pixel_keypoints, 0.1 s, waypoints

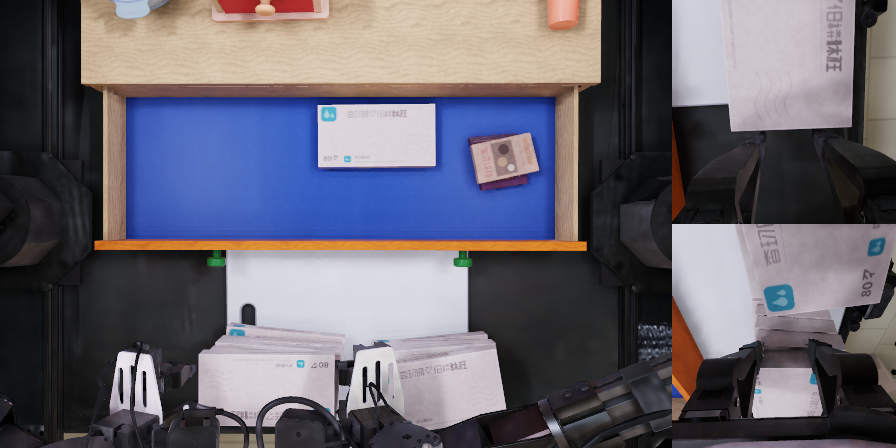R 11 201 623, -33 -1 94, 0 100 1, 35. L -184 204 623, 35 -2 94, 0 100 2, 35. Camera 755, -1 1 -100

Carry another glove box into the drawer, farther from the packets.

R540785497501701497501761497 L290794501363770499363709500
